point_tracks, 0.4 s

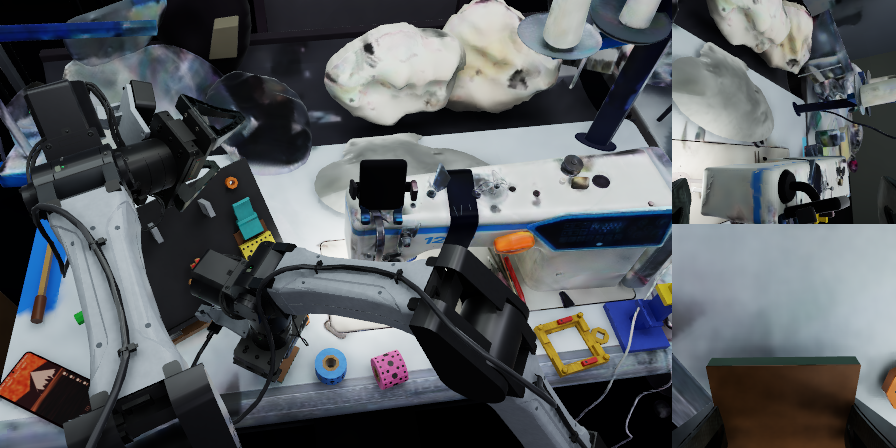R -96 199 829, -7 57 82, 41 -73 54, 59. L -143 -98 675, 61 -35 72, 48 -56 -68, 90. Camera 820, 0 -58 -81
0: (270.5, 321.9, 0.731)
1: (260.4, 378.6, 0.808)
2: (284.9, 333.4, 0.851)
10: (135.4, 171.2, 0.589)
11: (235.7, 113.5, 0.638)
12: (205.7, 171.9, 0.712)

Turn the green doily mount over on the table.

0: (275.7, 330.5, 0.739)
1: (273.5, 383.4, 0.819)
2: (292.7, 344.9, 0.855)
10: (135.4, 171.2, 0.589)
11: (235.7, 113.4, 0.638)
12: (205.7, 171.9, 0.712)
